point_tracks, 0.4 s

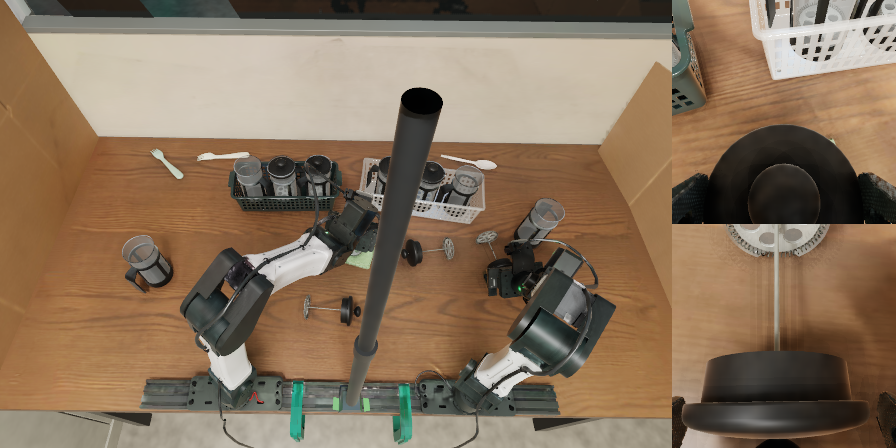R 424 125 1041, -11 -13 99, 99 -12 9, 90. L 48 2 1001, 21 -23 95, 95 27 -15, 71. Camera 979, 1 -53 -85
0: (530.3, 286.3, 0.923)
1: (482.3, 275.9, 1.036)
2: (523.5, 270.2, 1.046)
10: (346.4, 238.0, 0.887)
11: (373.7, 230.1, 0.995)
12: (337.8, 219.9, 1.008)

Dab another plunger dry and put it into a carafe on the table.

0: (530.2, 286.3, 0.923)
1: (482.1, 275.9, 1.036)
2: (523.7, 270.1, 1.046)
10: (345.6, 231.2, 0.858)
11: (368.2, 216.6, 0.963)
12: (347.7, 211.4, 0.972)
